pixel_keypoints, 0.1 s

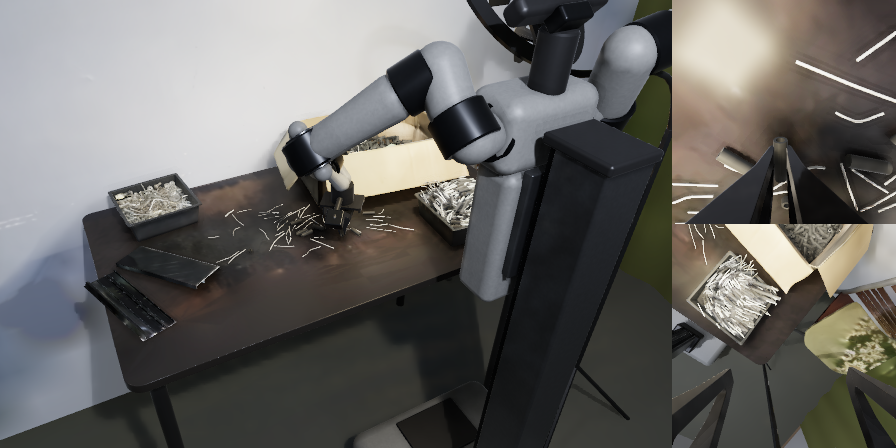R 417 -395 1183, -15 62 77, 36 -69 62, 89. L 17 14 1356, 2 82 57, -98 -11 19, 9. Camera 814, 0 -81 -58

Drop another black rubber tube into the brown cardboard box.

L506427482502488484510489485
